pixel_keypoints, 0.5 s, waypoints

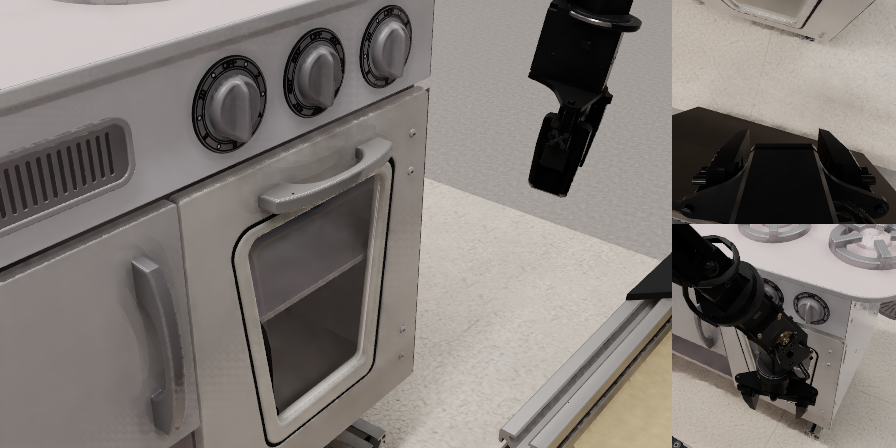R 152 -43 563, -16 85 50, 42 -40 81, 56. Camera 510, 0 -87 -49

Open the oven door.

R766165462667436503708398467
